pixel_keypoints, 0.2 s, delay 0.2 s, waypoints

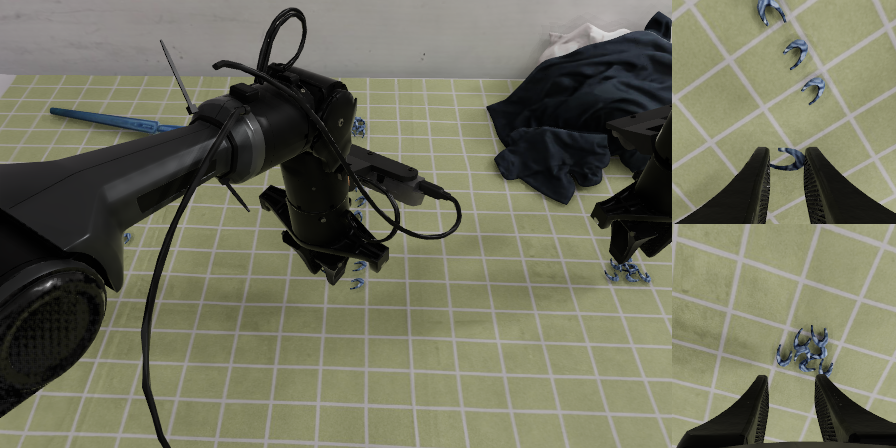R 329 25 617, 1 68 73, 96 -20 18, 30. L -9 45 605, 6 62 78, 80 43 -41, 17. Camera 525, -1 -68 -73

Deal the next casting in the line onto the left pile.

R771417486707543493752530492 L415425530442542532427531519
